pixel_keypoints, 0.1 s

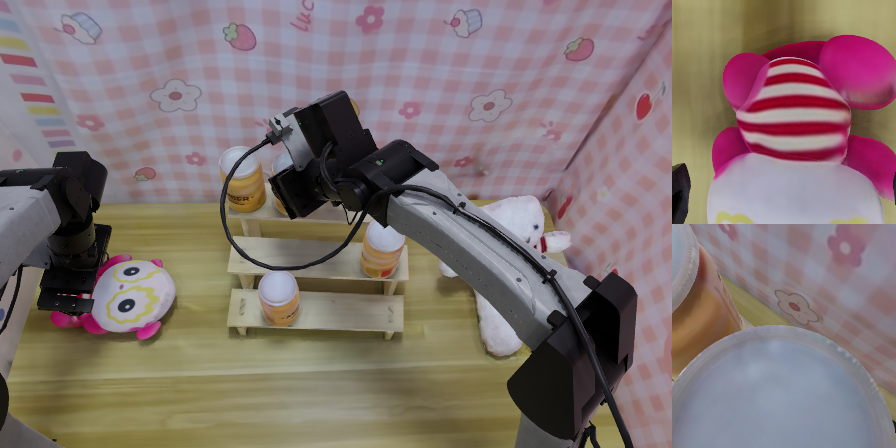R -65 -67 669, -49 -7 87, 75 -55 38, 64. L -410 94 694, -36 54 77, -8 -83 55, 98. Camera 758, 4 -54 -84

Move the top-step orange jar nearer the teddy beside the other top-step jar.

R495431498431462491485409505 L239532500
